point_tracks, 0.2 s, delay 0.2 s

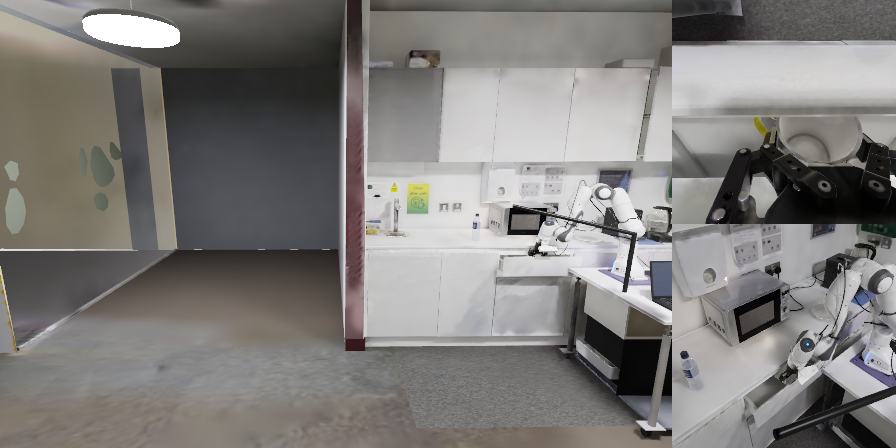R 1566 280 2947, -2 85 53, -100 0 -3, 82. Camera 789, 0 -98 -21
0: (539.9, 247.1, 2.884)
1: (541.6, 259.6, 2.949)
2: (528.8, 259.6, 2.946)

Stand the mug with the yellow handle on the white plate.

0: (539.7, 244.4, 2.885)
1: (539.1, 256.5, 2.952)
2: (531.2, 256.7, 2.951)
